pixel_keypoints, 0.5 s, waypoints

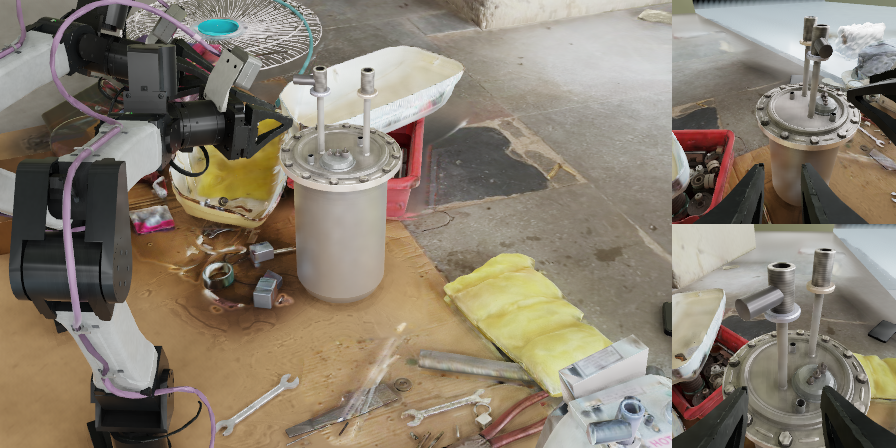R -82 -143 1142, 83 -14 54, 54 48 -69, 40. L -177 -207 1227, 97 23 -2, -15 57 -81, 20. Camera 859, 0 -82 -58

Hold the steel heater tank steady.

R374354520442321517466349516 L296256500374293502381277499
